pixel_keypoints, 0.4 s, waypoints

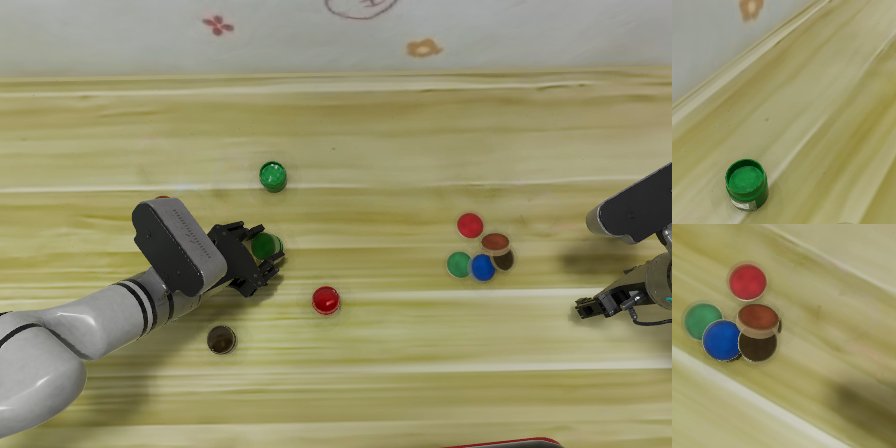R 316 76 795, -5 16 99, 86 -50 12, 64. L -89 27 828, 52 -26 81, 61 78 -14, 35. Camera 863, 0 -23 -97

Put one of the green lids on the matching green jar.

R827587500743627500802571500 L377555491445550507422503506
